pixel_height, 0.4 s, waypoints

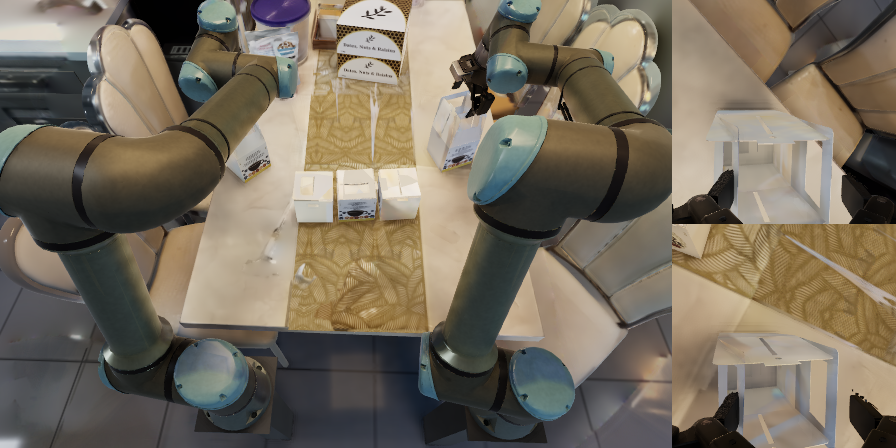R 331 737 853, -10 97 24, -33 -26 91, 88. L -297 737 822, -18 96 19, -66 -27 70, 87. Camera 942, -1 85 53, 100 2 0

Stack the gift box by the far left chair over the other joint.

R461109186473501490473 L234120183479500480473
